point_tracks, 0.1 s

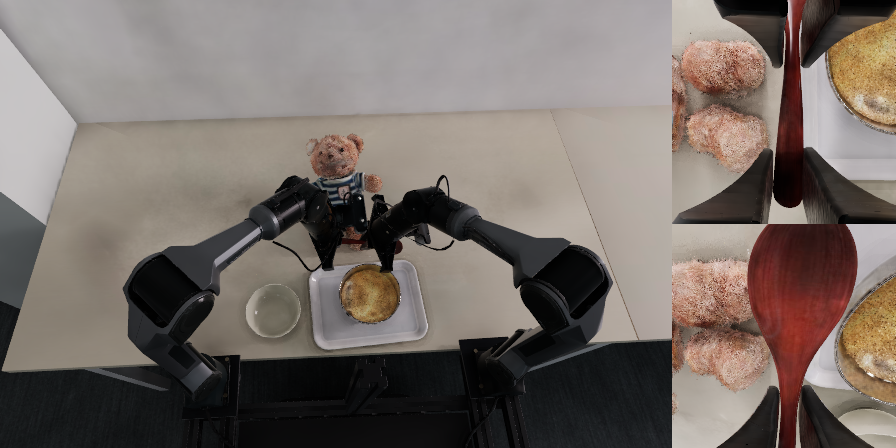R 67 42 898, -40 35 85, 7 93 -35, 10. L -4 35 874, 22 35 91, 7 93 -37, 14. Camera 945, 1 -46 -89
0: (395.2, 224.1, 0.796)
1: (366.0, 236.7, 0.904)
2: (367.3, 249.7, 0.893)
10: (319.8, 220.2, 0.764)
11: (334.8, 247.8, 0.868)
12: (333.7, 232.7, 0.880)

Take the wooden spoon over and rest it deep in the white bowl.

0: (395.2, 224.1, 0.796)
1: (365.5, 230.7, 0.909)
2: (367.9, 255.9, 0.888)
10: (319.9, 219.7, 0.765)
11: (334.4, 244.2, 0.871)
12: (333.8, 235.3, 0.878)
